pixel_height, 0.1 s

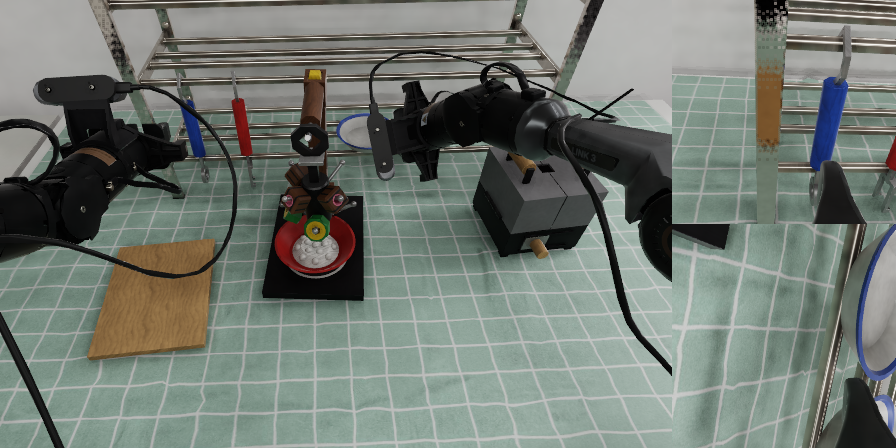R 98 394 563, -26 65 71, -21 -76 61, 28. L -249 317 470, 0 29 96, 100 -2 0, 34. Camera 528, 0 72 69, 100 1 0

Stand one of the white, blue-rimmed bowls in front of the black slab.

R392141128500498499499 L144137211496500499501
